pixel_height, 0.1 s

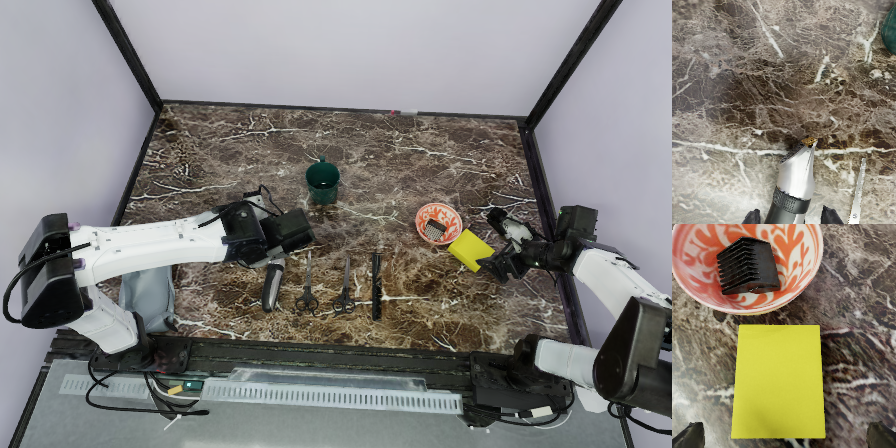R 375 796 366, -45 76 46, 72 0 70, 91. L -144 733 352, -10 87 49, 97 -2 23, 32. Camera 866, 1 88 48, 100 -1 0

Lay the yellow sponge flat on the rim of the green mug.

R492252064499500500501 L237227143498482502501
